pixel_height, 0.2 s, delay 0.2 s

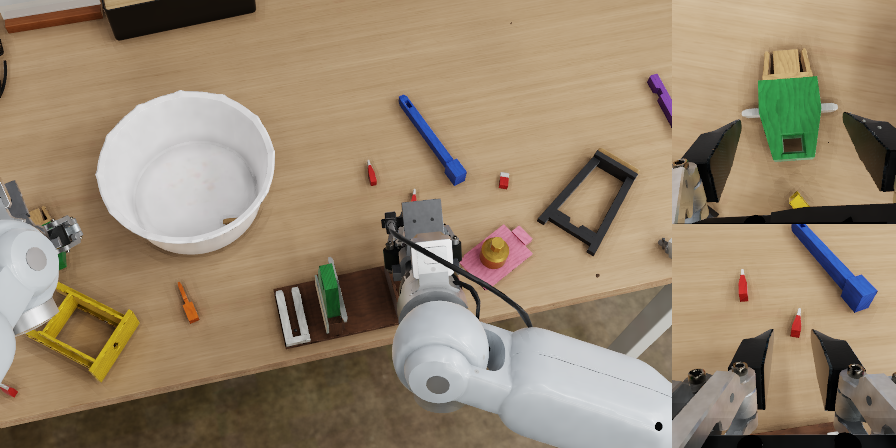R 101 957 496, -2 58 82, 100 -6 6, 26. L -379 952 453, -24 84 49, 89 -1 46, 70. Camera 1010, 0 89 45, 100 0 0

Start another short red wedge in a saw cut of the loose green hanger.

R416221045490515507499 L037243059500500501499
